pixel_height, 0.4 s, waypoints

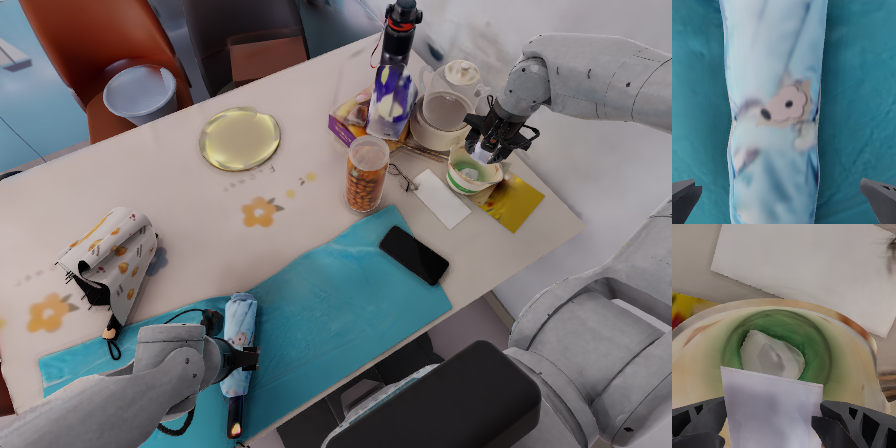R 359 650 490, 0 100 1, -83 -1 56, 44. L -209 689 26, 0 100 8, 100 0 4, 77. Camera 786, 0 91 42, 100 0 0

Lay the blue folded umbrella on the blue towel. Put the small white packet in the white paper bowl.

R472169071499500500494 L229359099500502500501
